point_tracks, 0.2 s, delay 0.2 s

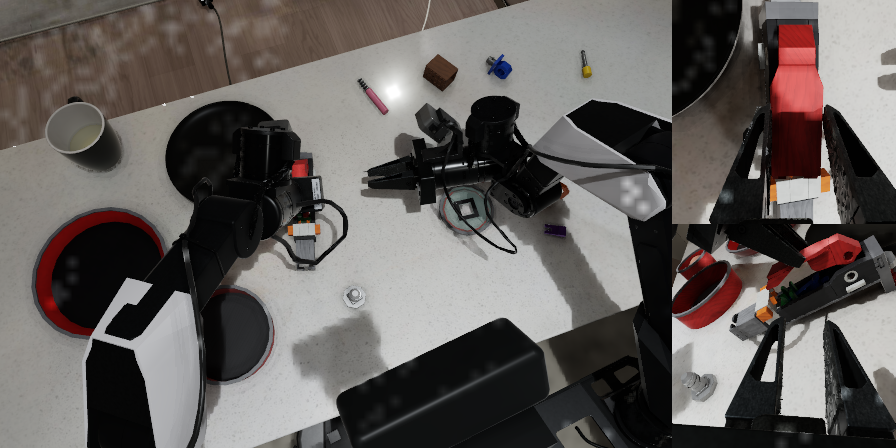R 62 -68 699, -98 14 13, 0 -67 74, 21. L -59 -54 701, 15 -23 96, 98 -5 -17, 29. Camera 718, 0 -32 -95
0: (457.0, 166.8, 0.683)
1: (377.6, 187.5, 0.683)
2: (375.8, 171.4, 0.714)
10: (275.5, 203.2, 0.586)
11: (313.1, 187.3, 0.697)
12: (281.6, 189.3, 0.705)

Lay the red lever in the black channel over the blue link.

0: (457.0, 166.6, 0.683)
1: (377.5, 187.3, 0.683)
2: (375.8, 171.4, 0.714)
10: (291.4, 203.1, 0.586)
11: (309.1, 188.9, 0.702)
12: (296.1, 189.3, 0.703)
